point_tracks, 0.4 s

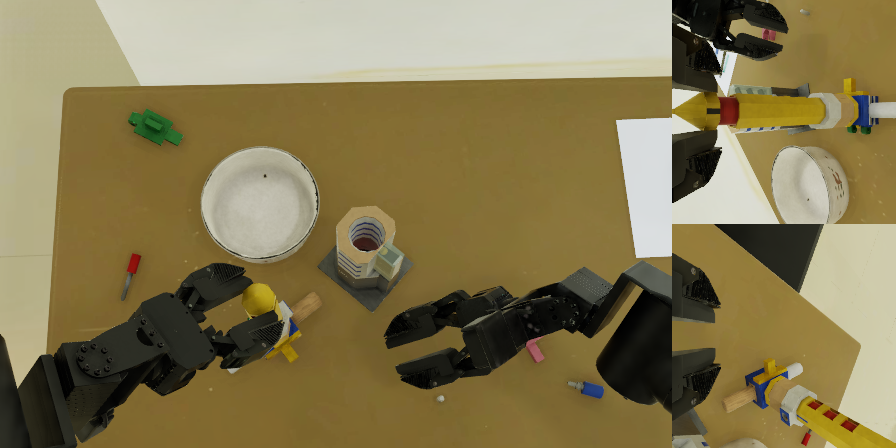R 82 165 1057, -74 34 58, -37 -93 6, 23. L -87 85 914, 57 -23 79, -60 -77 21, 34. Camera 1156, 0 -27 -96
0: (480.6, 329.3, 0.988)
1: (407.1, 370.5, 1.056)
2: (394.2, 338.6, 1.058)
10: (177.2, 338.7, 0.820)
11: (241.8, 282.5, 0.920)
12: (270.8, 321.7, 0.909)

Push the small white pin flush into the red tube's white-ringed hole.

0: (473.9, 317.9, 0.980)
1: (418.7, 369.8, 1.058)
2: (398.2, 343.0, 1.059)
10: (176.9, 339.2, 0.821)
11: (250.1, 296.0, 0.918)
12: (260.7, 310.4, 0.914)
